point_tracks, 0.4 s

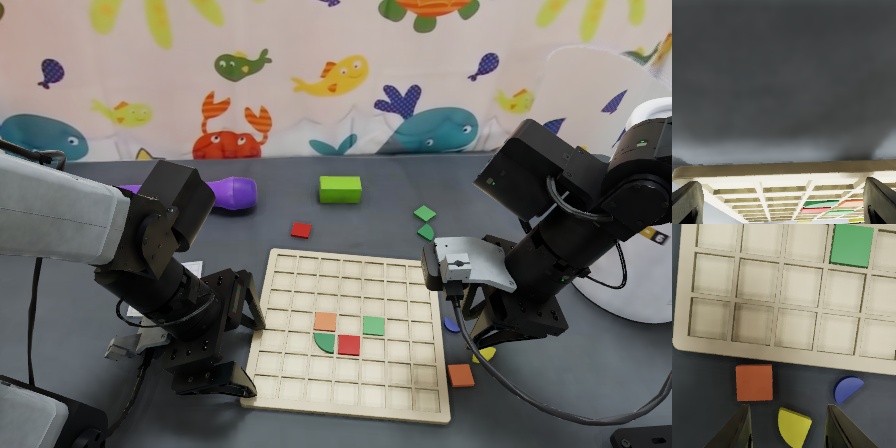R 149 112 545, -41 66 63, -5 -71 70, 35. L -96 145 556, 47 61 63, 3 -73 69, 79. Camera 521, 6 -71 -70
0: (547.7, 258.9, 0.469)
1: (479.6, 349.5, 0.525)
2: (467.2, 306.1, 0.564)
10: (176.0, 299.3, 0.480)
11: (255.2, 317.1, 0.590)
12: (242.2, 399.0, 0.522)

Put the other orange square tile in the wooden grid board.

0: (556.3, 286.9, 0.479)
1: (486.2, 374.0, 0.532)
2: (471.8, 330.3, 0.570)
10: (169.1, 316.9, 0.481)
11: (241.3, 336.9, 0.594)
12: (223.9, 420.4, 0.523)
